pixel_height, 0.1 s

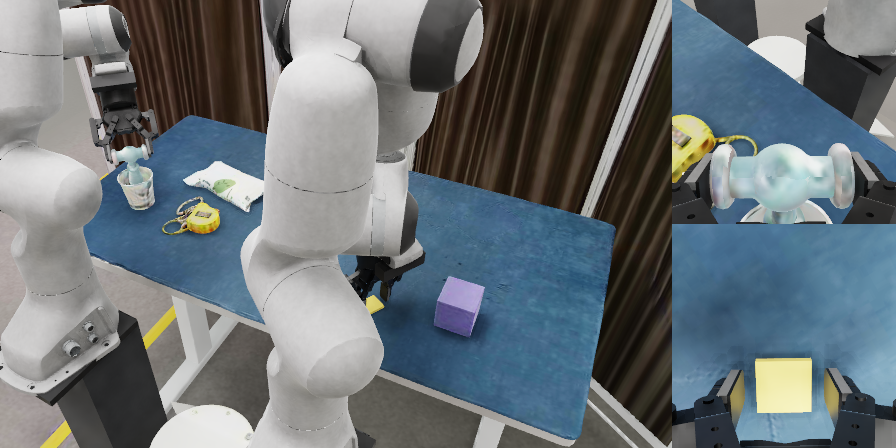R 84 832 782, 0 100 -1, -83 -1 -56, 48. L -444 705 1086, 26 64 -73, -94 0 -34, 72. Camera 856, 1 64 77, 100 -1 0

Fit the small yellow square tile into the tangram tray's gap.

R373298024500500500496 L132162133500500500460
